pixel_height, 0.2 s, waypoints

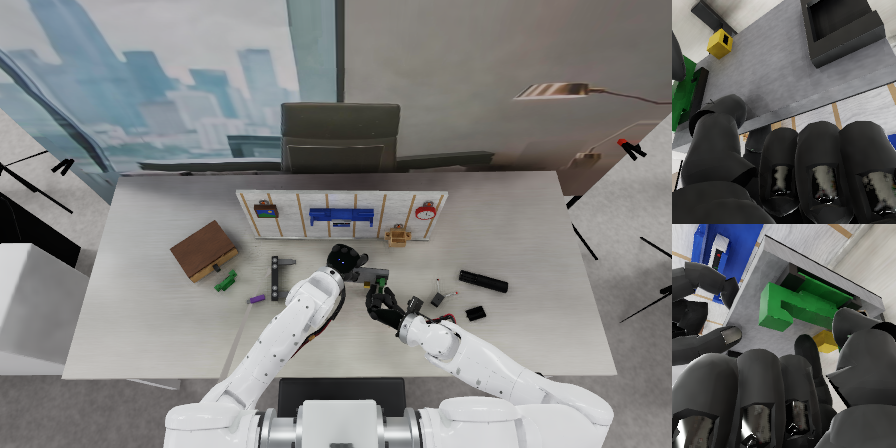R 109 1135 359, 8 49 87, 99 4 -11, 20, tips -16 -132 191, -7 -158 190, -19 -118 105, -9 -115 98, 5 -116 88. L 50 1085 404, 50 87 -4, 9 -1 100, 12, tips -12 145 196, -9 160 188, -13 122 113, 1 121 103, 13 122 90. Camera 1233, -1 89 45, 100 2 0

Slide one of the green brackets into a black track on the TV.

R380293097500500500503t501499500i500501500 L360270148500500500488t500500500i500500500r500500500l500500500
